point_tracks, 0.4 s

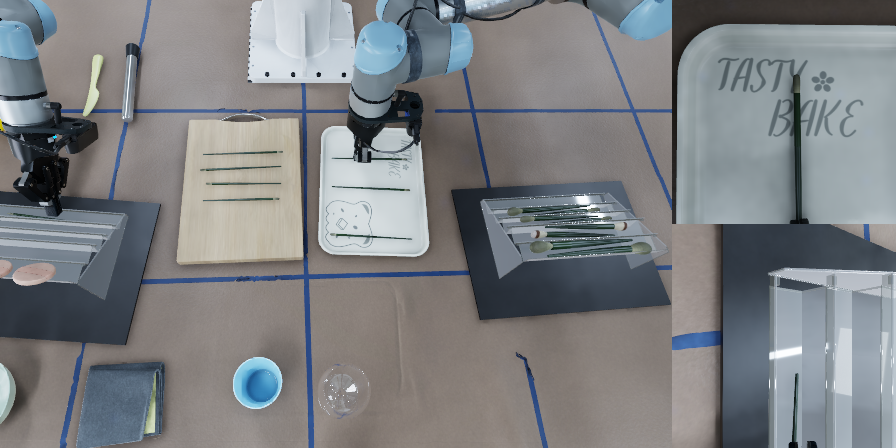R -539 -29 825, -8 86 50, -1 50 -87, 9. L 50 -147 937, -6 41 91, 2 91 -41, 3. Camera 808, 6 -41 -91
0: (37.0, 149.0, 0.766)
1: (57.9, 205.2, 0.838)
2: (49.1, 212.3, 0.813)
10: (366.0, 121.4, 0.828)
11: (359.2, 160.5, 0.932)
12: (358.7, 151.5, 0.942)

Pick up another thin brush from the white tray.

0: (31.7, 140.0, 0.752)
1: (53.5, 197.9, 0.824)
2: (44.3, 205.0, 0.798)
10: (366.8, 117.8, 0.818)
11: (359.7, 157.2, 0.923)
12: (359.4, 149.2, 0.931)
